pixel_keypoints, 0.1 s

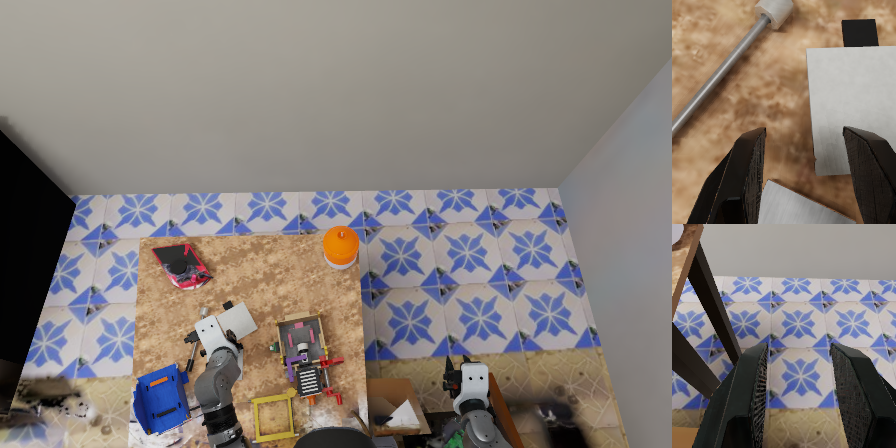R 250 283 961, -4 -57 82, 100 -4 3, 29. L -274 265 1099, -27 -17 95, 88 -44 17, 36. Camera 1146, 2 -44 -90

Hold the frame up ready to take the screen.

R636781500609703500629702500 L388713489400657482381663486
